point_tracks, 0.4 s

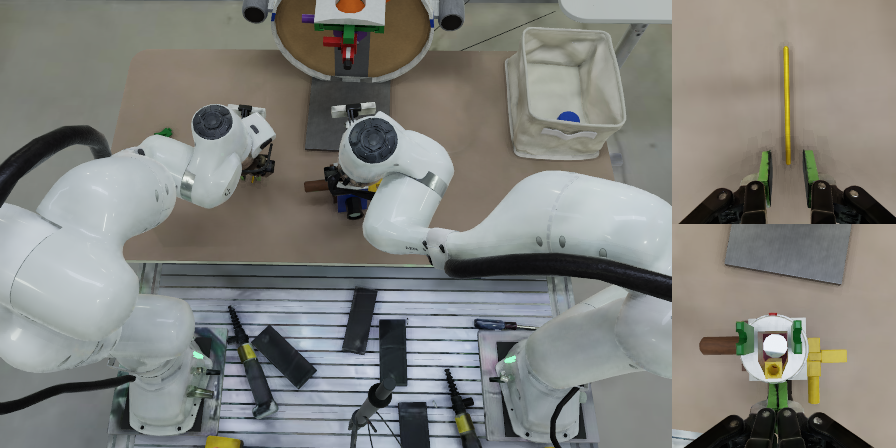R 37 -97 1150, -4 5 100, 99 -13 5, 0. L -196 -115 1306, 4 17 98, 99 10 -6, 29. Camera 1165, -1 -42 -91
0: (359.0, 167.5, 1.030)
1: (349.2, 176.8, 1.150)
2: (359.0, 175.6, 1.151)
10: (239.9, 159.4, 1.188)
11: (261.3, 175.1, 1.305)
12: (240.4, 173.0, 1.308)

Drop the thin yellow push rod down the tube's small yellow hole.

0: (359.0, 167.5, 1.030)
1: (349.1, 176.8, 1.150)
2: (359.1, 175.6, 1.151)
10: (241.4, 160.9, 1.201)
11: (262.4, 176.3, 1.318)
12: (241.8, 174.3, 1.321)
